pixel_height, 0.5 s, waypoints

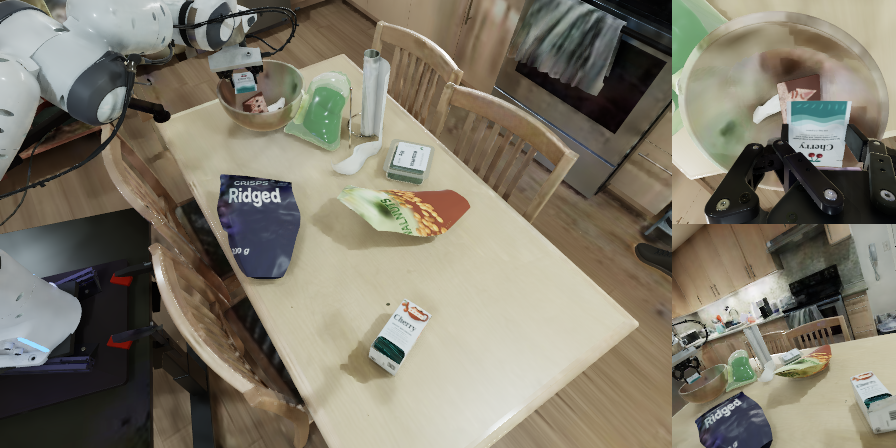R -275 749 1050, 3 98 19, -98 6 -17, 64. Camera 915, 0 82 58, 100 0 0

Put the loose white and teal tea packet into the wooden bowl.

R256102078501498500491
